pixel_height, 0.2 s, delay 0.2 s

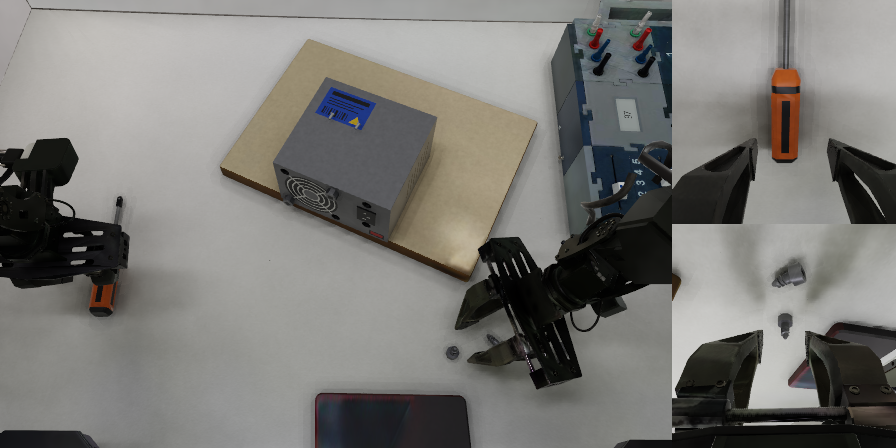R 130 630 170, -48 87 -12, 25 0 -97, 32. L -307 606 244, 0 99 15, 100 0 0, 49. Camera 677, -3 89 45, 100 4 0

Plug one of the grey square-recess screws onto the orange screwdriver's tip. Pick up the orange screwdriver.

R474338047500500500499 L091281056498500500501
